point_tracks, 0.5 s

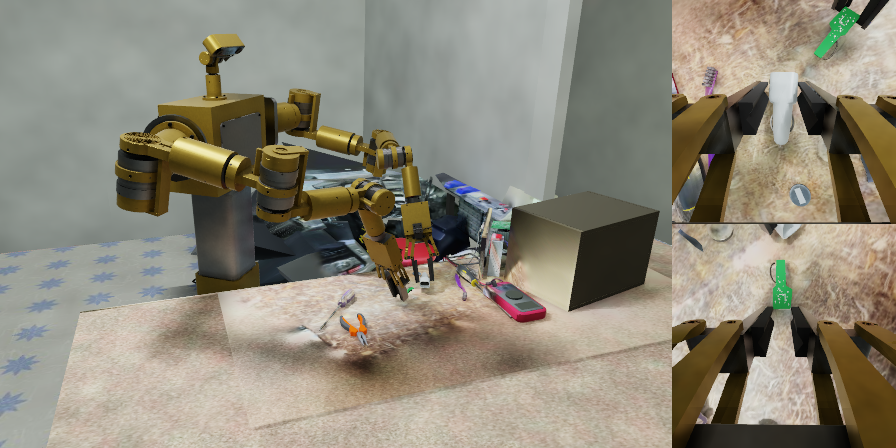R 180 197 1549, 32 74 59, 68 25 -68, 19. L 264 160 1626, 12 99 -11, -98 14 14, 31. Camera 755, 0 -94 -34
0: (388.4, 263.9, 1.478)
1: (394.3, 291.0, 1.562)
2: (404.6, 295.7, 1.536)
10: (418.9, 237.8, 1.639)
11: (415.9, 278.6, 1.629)
12: (433.0, 276.6, 1.622)

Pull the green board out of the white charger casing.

0: (392.9, 264.1, 1.479)
1: (402.3, 293.6, 1.552)
2: (407.1, 296.3, 1.537)
10: (426.2, 239.4, 1.631)
11: (431.0, 279.6, 1.620)
12: (437.6, 278.4, 1.620)
